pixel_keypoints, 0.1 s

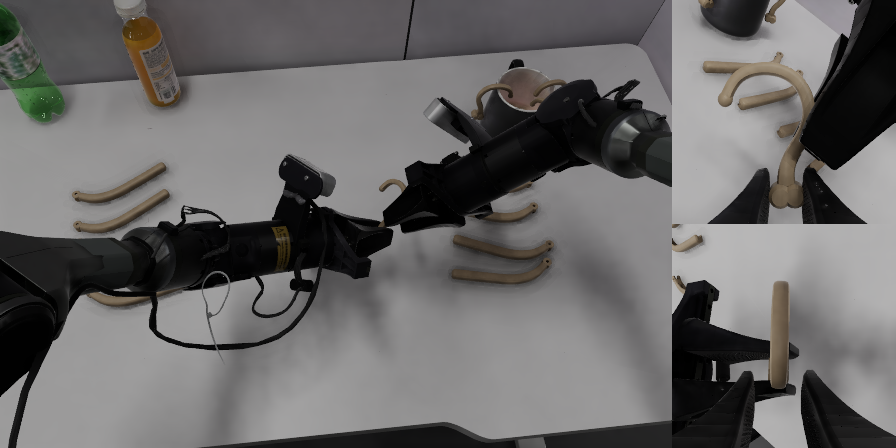R 77 -8 688, -73 41 56, 67 25 70, 26. L 48 11 705, 83 -9 55, 53 41 -74, 17. Camera 714, 0 -49 -87

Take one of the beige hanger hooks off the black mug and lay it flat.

R662413490562477494583491489 L453539490542528508532517489
